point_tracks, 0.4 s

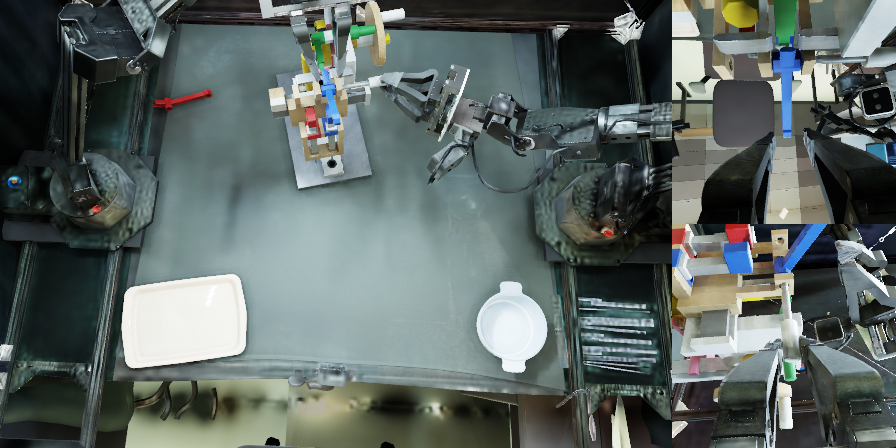R 78 -210 772, -94 -32 9, 0 -28 -96, 12. L -12 -209 708, 15 88 45, 98 -19 4, 21. Camera 972, -1 -27 -96
0: (465.2, 107.5, 0.760)
1: (386.8, 89.6, 0.787)
2: (388.8, 77.9, 0.756)
10: (313.1, -23.4, 0.654)
11: (342.4, 69.7, 0.708)
12: (312.8, 74.9, 0.707)

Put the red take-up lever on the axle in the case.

0: (465.2, 107.6, 0.760)
1: (387.2, 87.5, 0.781)
2: (388.4, 80.2, 0.762)
10: (265.8, -50.2, 0.654)
11: (304.5, 41.1, 0.718)
12: (276.8, 49.5, 0.710)
